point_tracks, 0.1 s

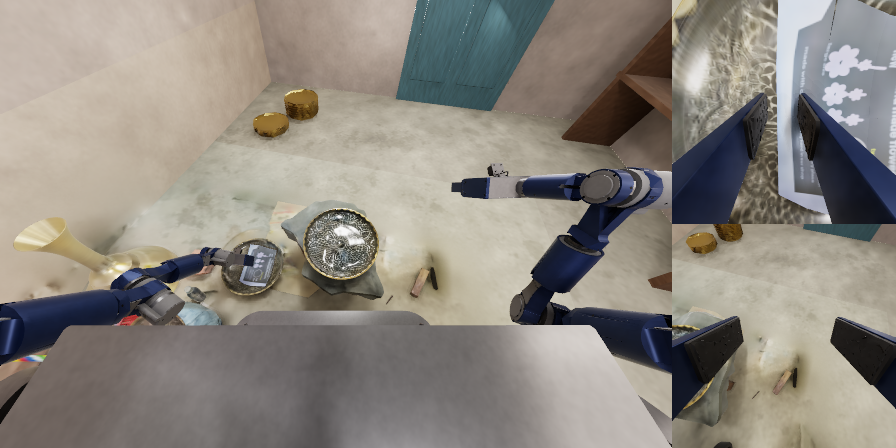R 380 -105 610, -1 -17 98, 100 -4 0, 86. L -429 180 1030, 3 25 97, 100 7 -4, 28. Base. Camera 973, 1 -59 -81
0: (504.8, 186.8, 0.492)
1: (452.8, 187.3, 0.610)
2: (490.5, 186.0, 0.611)
10: (232.9, 259.7, 0.914)
11: (250.2, 262.4, 1.029)
12: (240.3, 261.7, 1.031)
base: (0.000, 0.000, 0.000)

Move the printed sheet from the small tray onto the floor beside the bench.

0: (505.0, 186.7, 0.492)
1: (452.9, 187.1, 0.610)
2: (490.6, 185.8, 0.610)
10: (233.0, 259.6, 0.914)
11: (247.4, 262.0, 1.030)
12: (243.3, 261.7, 1.031)
